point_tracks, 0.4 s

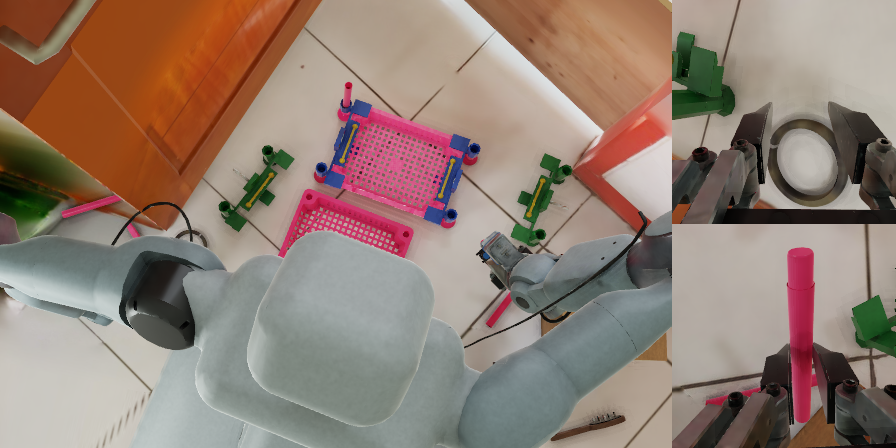R 333 76 1685, -1 -7 100, 72 -69 -4, 15. L -276 76 1751, 46 -19 87, -29 89 34, 37. Camera 1792, 0 -16 -99
0: (514.5, 269.5, 1.565)
1: (494.9, 267.9, 1.686)
2: (507.7, 255.9, 1.684)
10: (167.9, 273.7, 1.647)
11: (201.2, 272.0, 1.761)
12: (207.5, 248.2, 1.741)

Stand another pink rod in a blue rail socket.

0: (526.9, 228.6, 1.551)
1: (502.5, 210.1, 1.664)
2: (511.6, 205.7, 1.663)
10: (157.9, 278.3, 1.625)
11: (173.9, 277.1, 1.748)
12: (189.3, 256.6, 1.734)
